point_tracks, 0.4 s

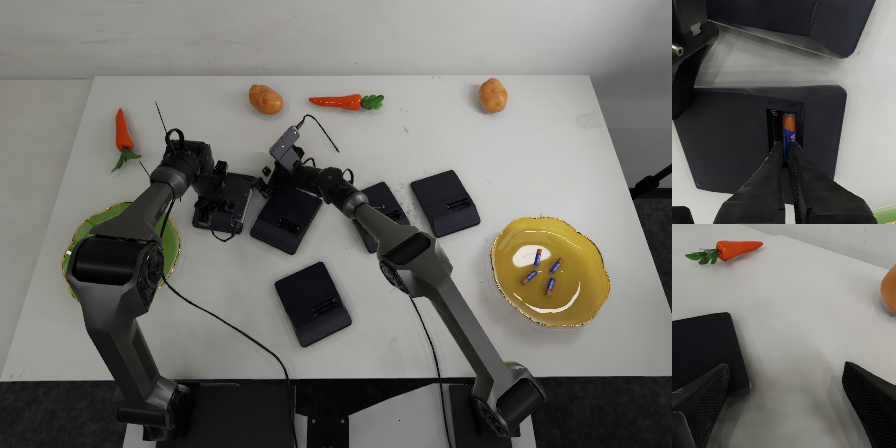R -179 -144 977, -77 -27 58, 54 -76 35, 93. L -260 -43 911, -1 34 94, -19 92 -34, 3. Camera 857, 0 -41 -91
0: (297.8, 175.4, 0.907)
1: (248.8, 182.1, 0.957)
2: (276.7, 149.3, 0.997)
10: (207.3, 182.5, 0.798)
11: (221.3, 210.1, 0.907)
12: (224.2, 200.9, 0.915)

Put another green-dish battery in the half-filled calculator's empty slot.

0: (297.9, 175.4, 0.907)
1: (248.8, 182.2, 0.957)
2: (276.8, 149.3, 0.997)
10: (195.2, 174.1, 0.760)
11: (212.2, 207.5, 0.866)
12: (214.5, 191.2, 0.879)
